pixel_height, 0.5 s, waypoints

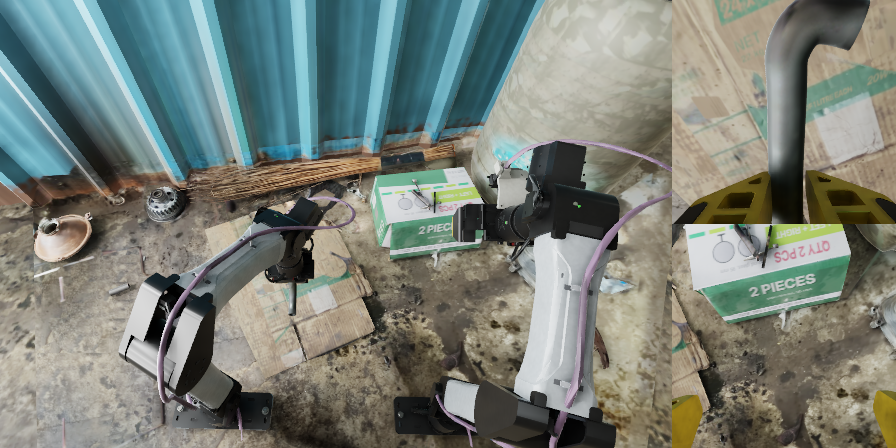R 298 535 362, 2 87 50, 100 -1 -2, 94. L -78 753 363, 1 99 13, 100 -1 2, 17. Camera 855, 2 82 56, 100 -3 0

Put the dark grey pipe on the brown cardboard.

L334284070502501503483
